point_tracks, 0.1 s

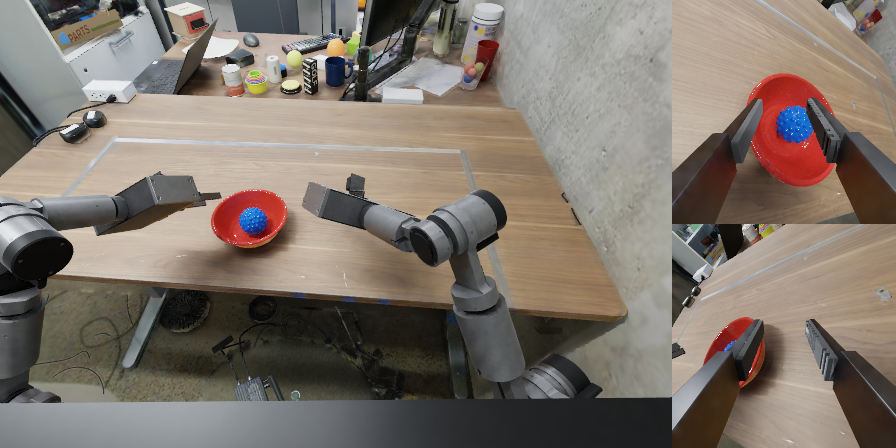R -16 -53 627, -39 -24 89, 87 23 44, 35. L -257 -49 639, 40 -14 91, 86 -30 -42, 36. Base. Head 0 50. Camera 575, 0 -64 -77
0: (354.6, 209.5, 0.520)
1: (315.1, 193.3, 0.615)
2: (339.8, 200.8, 0.639)
10: (152.5, 205.0, 0.530)
11: (217.4, 195.0, 0.627)
12: (198.0, 204.3, 0.651)
base: (0.000, 0.000, 0.000)
head: (0.000, 0.880)

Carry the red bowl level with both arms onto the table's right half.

0: (333.4, 210.7, 0.525)
1: (298.1, 196.7, 0.622)
2: (322.8, 205.1, 0.645)
10: (152.6, 204.9, 0.530)
11: (217.2, 195.0, 0.628)
12: (198.2, 204.2, 0.651)
